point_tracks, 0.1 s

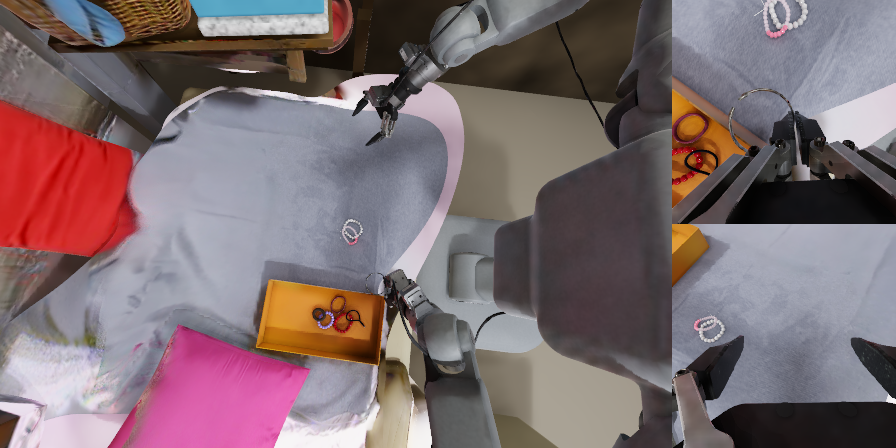R 67 -264 752, -59 40 70, -37 -91 20, 100. L 149 165 798, -21 -17 96, 86 -50 10, 3. Camera 915, 0 -21 -98
0: (390.9, 100.3, 0.668)
1: (367.9, 148.8, 0.740)
2: (351.5, 113.4, 0.764)
10: (403.8, 296.1, 0.682)
11: (388.9, 276.8, 0.799)
12: (382.4, 280.7, 0.797)

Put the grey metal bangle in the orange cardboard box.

0: (390.7, 100.2, 0.668)
1: (367.9, 148.9, 0.740)
2: (351.4, 113.4, 0.764)
10: (404.1, 295.8, 0.681)
11: (388.7, 276.7, 0.797)
12: (383.0, 280.1, 0.795)
